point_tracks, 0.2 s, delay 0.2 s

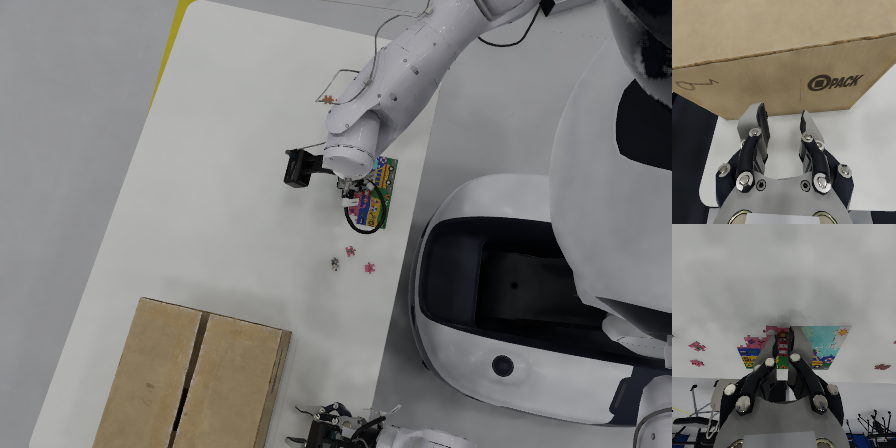R 31 -73 999, 1 26 97, 21 -95 25, 12. L -63 325 801, -90 -11 42, 26 -91 33, 41. Camera 968, 0 -23 -97
0: (352.6, 165.6, 0.883)
1: (349.6, 195.1, 0.995)
2: (352.8, 180.3, 1.003)
10: (365.7, 446.4, 0.751)
11: (302.5, 405.1, 0.811)
12: (291.7, 444.1, 0.791)

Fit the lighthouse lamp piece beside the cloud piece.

0: (352.2, 165.2, 0.883)
1: (348.4, 198.0, 0.993)
2: (353.0, 176.7, 1.005)
10: (365.9, 446.4, 0.751)
11: (302.8, 404.8, 0.811)
12: (291.8, 444.3, 0.791)
